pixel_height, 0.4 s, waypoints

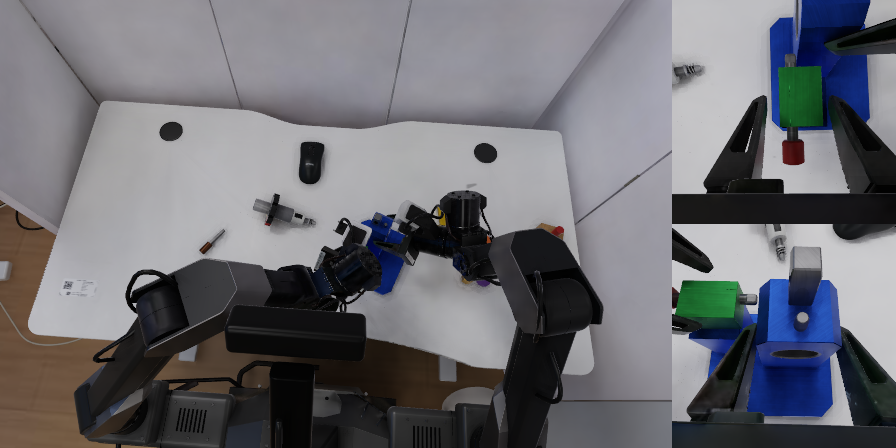R 112 840 325, -76 54 37, 44 -1 90, 55. L 46 835 268, 30 73 61, 89 1 -45, 45. Camera 947, 1 93 38, 100 -1 0

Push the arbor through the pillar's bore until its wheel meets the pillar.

R385231106500500500489 L319237133522548519499
